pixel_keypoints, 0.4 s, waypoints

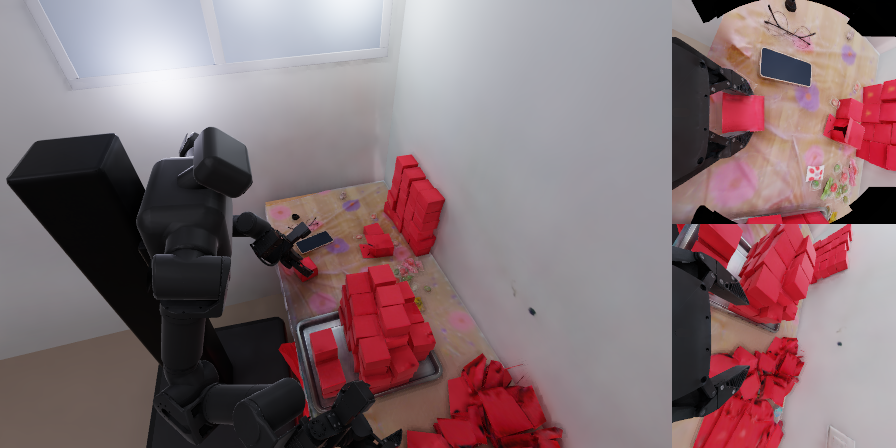R 121 426 782, 68 11 72, 55 57 -61, 108. L -112 166 1295, 43 42 80, 54 59 -60, 63. Camera 1056, 0 -71 -70

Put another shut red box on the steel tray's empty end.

L449545478471573479463553476
